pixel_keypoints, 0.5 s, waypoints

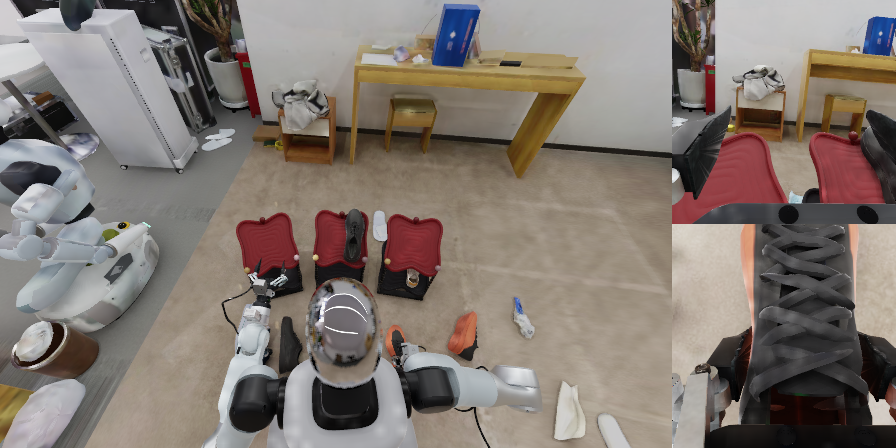R 314 640 1380, -3 21 98, 100 -7 5, 63. L -253 142 1130, 11 -87 47, 99 5 -14, 94. Camera 1557, 0 -64 -77

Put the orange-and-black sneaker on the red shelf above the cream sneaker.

R573699467561690470570688469
